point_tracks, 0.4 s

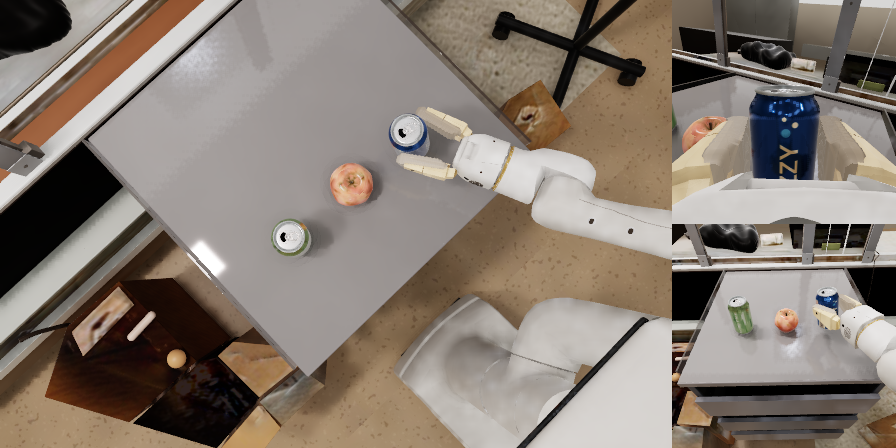R 130 -151 899, -91 -38 16, 38 -93 -4, 67. Camera 1001, 0 -8 -100
0: (477.5, 161.4, 0.880)
1: (401.5, 159.9, 0.901)
2: (420.9, 112.8, 0.897)

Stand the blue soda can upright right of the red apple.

0: (474.1, 154.3, 0.928)
1: (405.3, 140.6, 0.921)
2: (425.4, 103.1, 0.926)
